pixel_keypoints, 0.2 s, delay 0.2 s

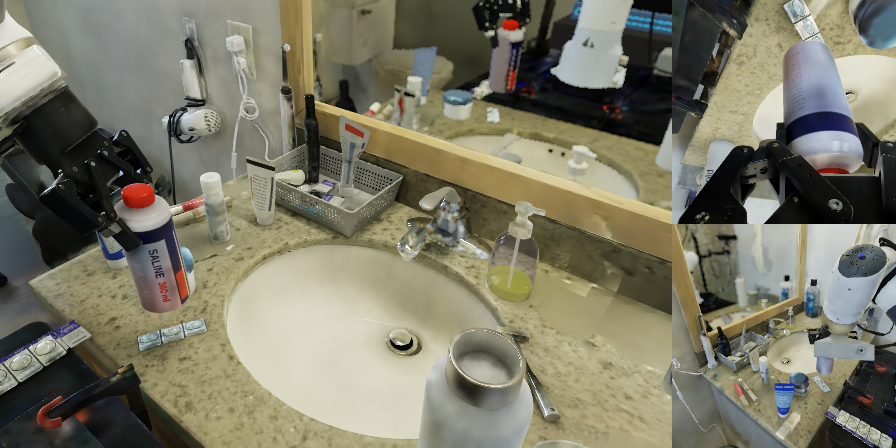R -220 2 602, 52 75 41, 16 -56 81, 62. Camera 523, 0 -82 -57

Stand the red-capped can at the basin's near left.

R182412564252539596267510539
